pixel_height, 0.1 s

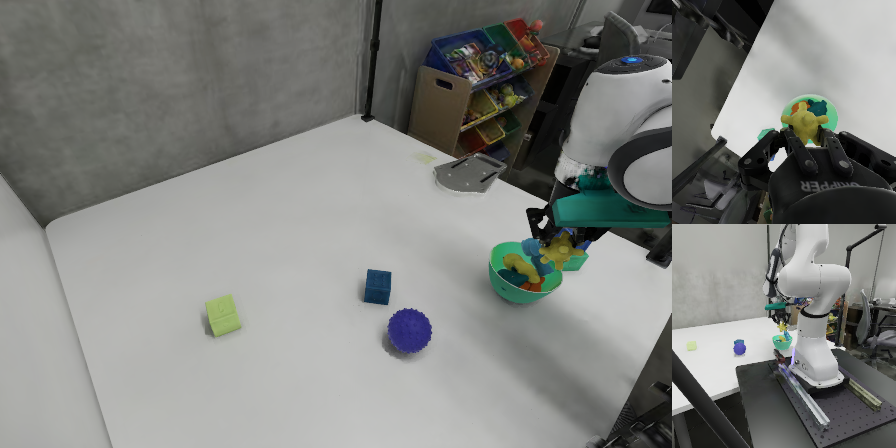R 433 465 463, 17 99 1, -96 16 22, 39. Camera 643, 1 66 75, 100 -1 0

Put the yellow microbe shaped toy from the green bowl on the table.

R559248181497498501461
